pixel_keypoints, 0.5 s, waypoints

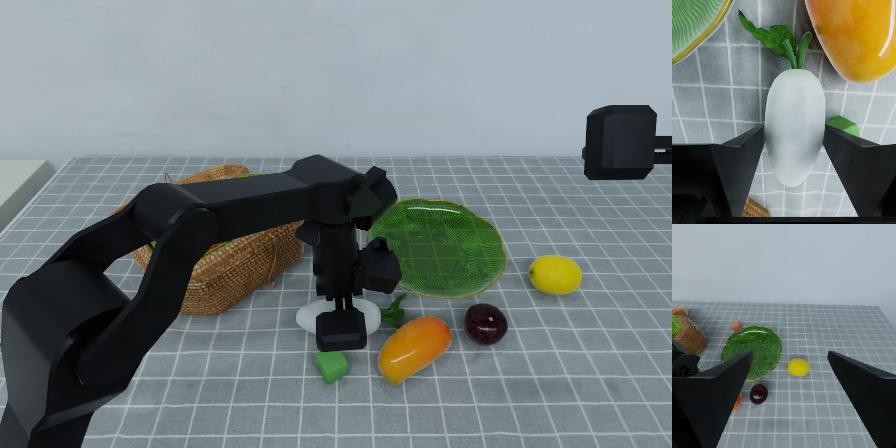R 314 -75 394, -1 -9 100, 100 -1 1, 86. L 7 139 567, 7 75 66, 5 66 -75, 55. Camera 532, 0 -73 -69

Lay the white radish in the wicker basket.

R893370500 L415522330437652355433589359
